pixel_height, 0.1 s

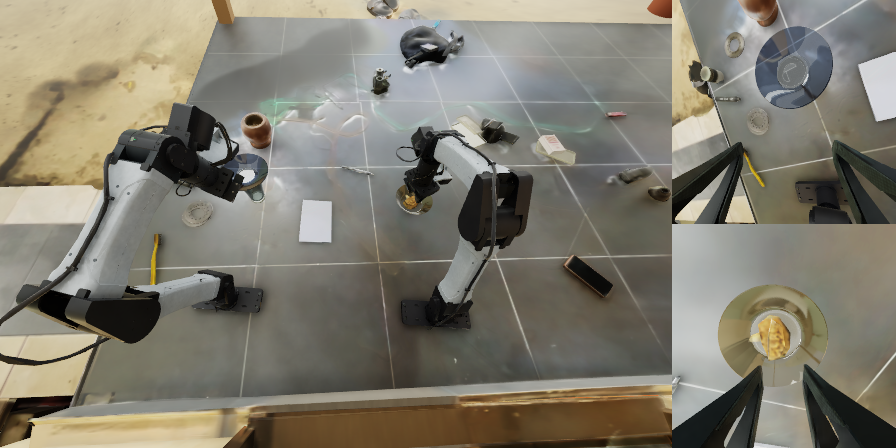R 293 670 451, 10 100 1, 40 -3 -92, 42. L -288 499 368, -13 89 44, 91 28 -29, 93. Camera 750, 3 89 45, 100 -3 0

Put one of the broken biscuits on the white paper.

R414193081502502500499 L217185258497519471505
